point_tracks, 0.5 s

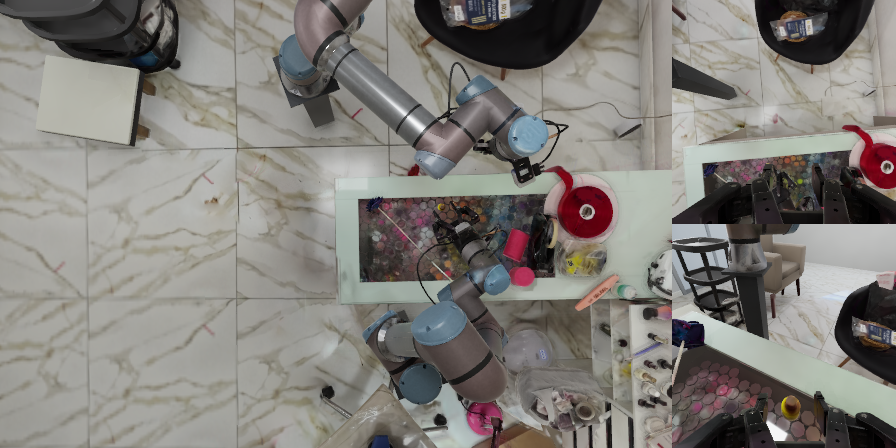R 324 -42 1933, -35 -65 68, 86 -50 -4, 51. L 388 -178 1564, 4 -1 100, 100 8 -4, 43. Camera 1981, -4 1 -100
0: (463.7, 236.5, 1.852)
1: (433.9, 216.0, 1.934)
2: (454.6, 204.0, 1.932)
10: (507.4, 145.2, 1.444)
11: (509.2, 151.6, 1.563)
12: (482.9, 149.7, 1.565)

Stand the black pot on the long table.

0: (468.6, 241.4, 1.813)
1: (438.1, 220.2, 1.895)
2: (459.1, 208.0, 1.893)
10: (507.4, 145.1, 1.444)
11: (509.3, 151.5, 1.563)
12: (482.8, 149.7, 1.565)
